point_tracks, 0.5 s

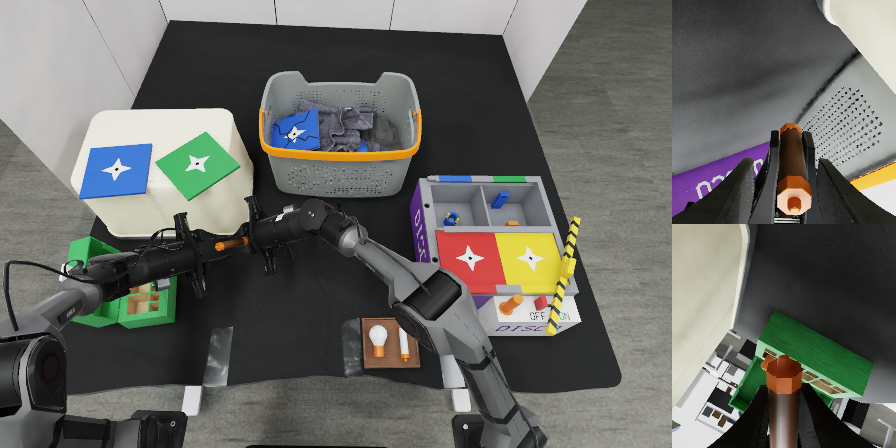R -208 39 820, -82 23 53, 27 96 -1, 15. L -232 49 792, 60 -14 79, -28 -96 4, 34. Camera 857, 2 -50 -87
0: (279.3, 229.8, 0.757)
1: (235.0, 234.6, 0.820)
2: (239.3, 250.5, 0.820)
10: (166.3, 260.9, 0.697)
11: (218.3, 235.2, 0.793)
12: (225.4, 260.7, 0.791)

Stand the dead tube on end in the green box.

0: (279.3, 229.8, 0.757)
1: (235.9, 237.9, 0.820)
2: (238.4, 247.1, 0.820)
10: (166.4, 258.8, 0.697)
11: (219.2, 237.4, 0.793)
12: (223.9, 254.3, 0.792)
